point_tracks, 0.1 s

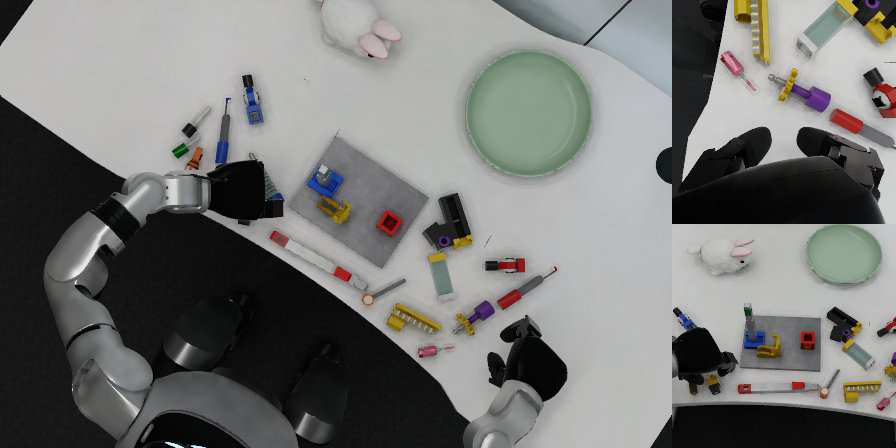R 246 184 1313, -29 -11 95, 51 -86 6, 21, tips -10 61 133, -11 91 131, -47 33 64. L -137 -30 1360, -1 8 100, 99 17 0, 30, tips 6 62 125, 8 100 132, 44 39 55. Camera 1392, 0 -7 -100
0: (543.2, 369.9, 1.199)
1: (495.0, 360.5, 1.312)
2: (509.0, 336.5, 1.314)
3: (-0.010, 0.061, 0.133)
4: (-0.011, 0.091, 0.131)
5: (-0.047, 0.033, 0.064)
10: (239.2, 196.1, 1.241)
11: (262.9, 207.5, 1.360)
12: (231.1, 201.9, 1.360)
13: (0.006, 0.062, 0.125)
14: (0.008, 0.100, 0.132)
15: (0.044, 0.039, 0.055)

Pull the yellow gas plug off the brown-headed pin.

0: (543.2, 369.9, 1.199)
1: (495.5, 359.6, 1.312)
2: (508.5, 337.2, 1.314)
10: (236.0, 204.2, 1.246)
11: (262.9, 215.2, 1.365)
12: (226.6, 208.8, 1.366)
13: (0.006, 0.063, 0.125)
14: (0.008, 0.100, 0.131)
